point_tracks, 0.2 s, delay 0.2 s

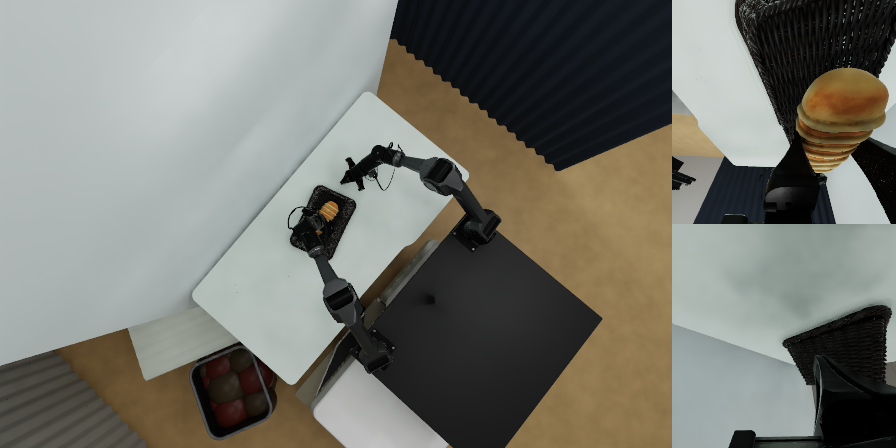R 33 -176 1368, -63 37 68, 38 91 -15, 0. L -51 -21 1277, 22 -15 97, -78 -62 8, 55. Camera 1414, 0 -13 -99
0: (363.5, 168.1, 1.286)
1: (343.0, 180.0, 1.370)
2: (344.8, 184.3, 1.367)
10: (314.5, 223.2, 1.161)
11: (315.6, 212.8, 1.280)
12: (330.5, 224.7, 1.274)

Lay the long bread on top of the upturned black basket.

0: (363.5, 168.1, 1.286)
1: (343.0, 180.1, 1.370)
2: (344.9, 184.3, 1.367)
10: (313.9, 223.8, 1.164)
11: (318.8, 216.4, 1.281)
12: (325.6, 221.6, 1.278)
